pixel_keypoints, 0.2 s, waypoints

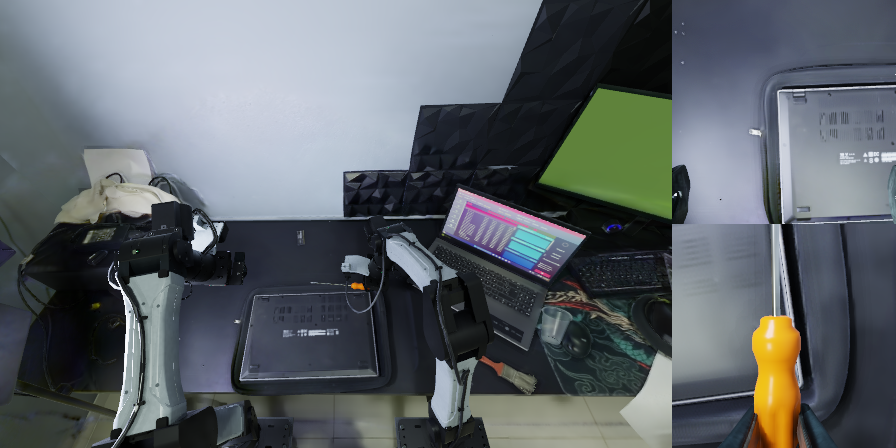R 96 184 855, -21 64 74, 12 -73 67, 19. L -259 107 654, 6 24 97, 100 -2 -5, 98. Camera 852, -3 -66 -75

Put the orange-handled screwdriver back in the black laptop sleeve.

R556556513541589525542581509 L359562500
